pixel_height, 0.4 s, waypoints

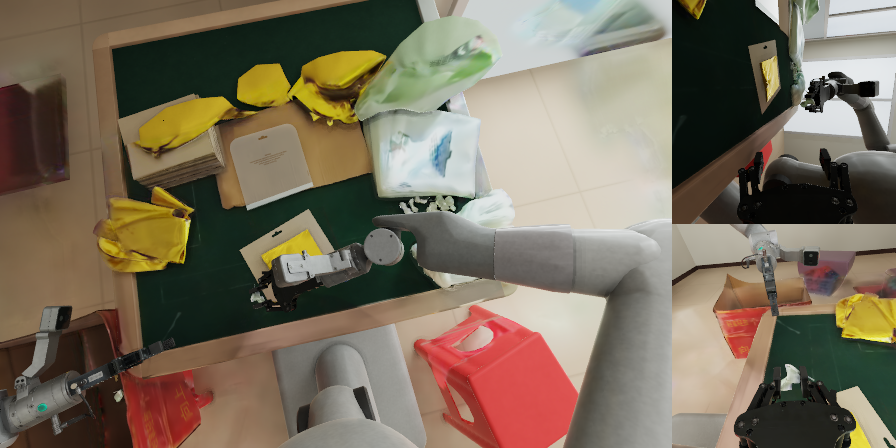R -149 576 -30, -90 28 -33, -33 6 94, 22. L -333 581 -121, 87 27 41, 25 -96 10, 70. Camera 703, -1 98 19, 100 1 0

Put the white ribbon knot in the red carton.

R235308123500490519478 L180335123505501486501
